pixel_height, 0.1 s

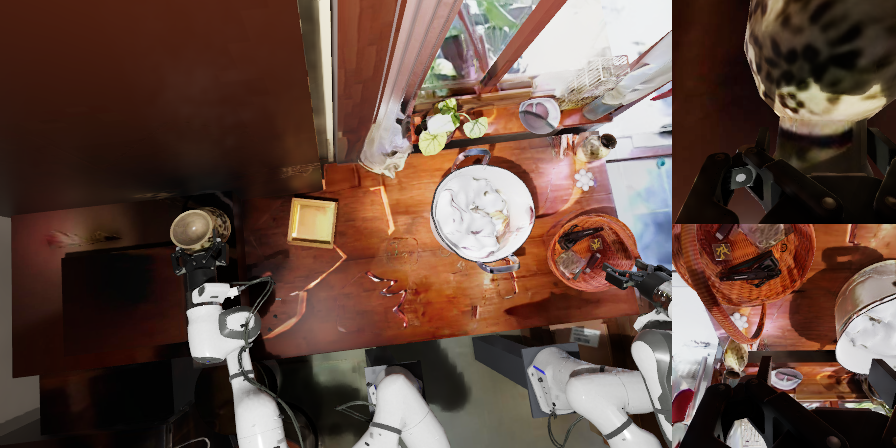R 776 1175 39, -9 88 47, -99 -4 -11, 89. L -380 1179 123, -20 27 94, -98 0 -21, 88. Camera 1401, 0 99 13, 100 0 0

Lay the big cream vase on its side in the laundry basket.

L196229221500499500500
